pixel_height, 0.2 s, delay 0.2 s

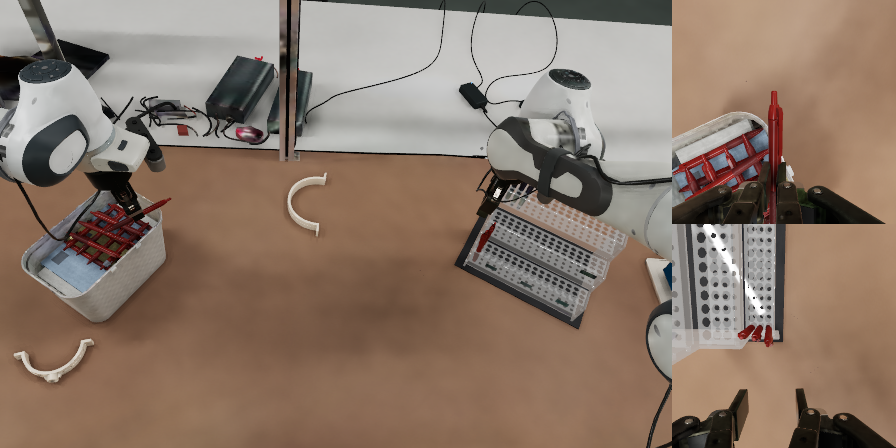R 403 864 670, -7 100 -1, -46 -4 -89, 44. L -319 858 599, 14 99 1, 56 -7 -83, 9. Camera 1097, 7 82 57, 100 -9 0

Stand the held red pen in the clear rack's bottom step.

R463213255501486519501 L163224247504512485492
